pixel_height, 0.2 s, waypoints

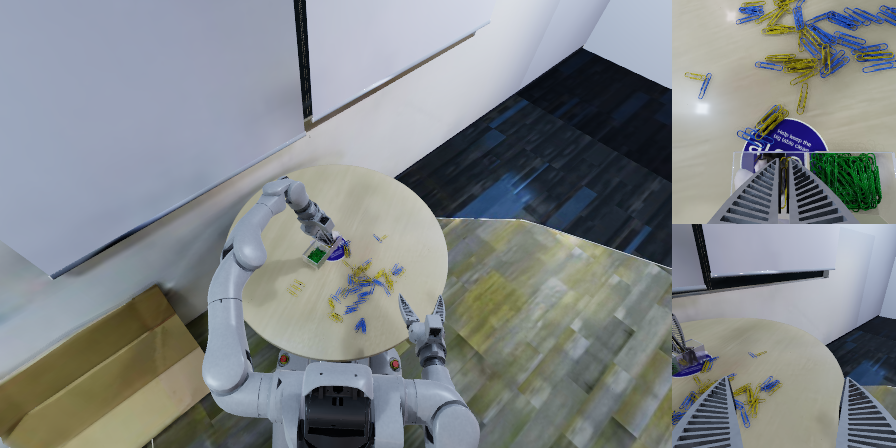R 276 1152 495, 3 34 94, 100 1 -4, 119. L -24 1258 773, 36 93 -2, -57 20 -80, 7. Camera 1317, 0 83 56, 100 0 0

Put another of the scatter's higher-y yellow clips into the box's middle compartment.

L329242058500500501497
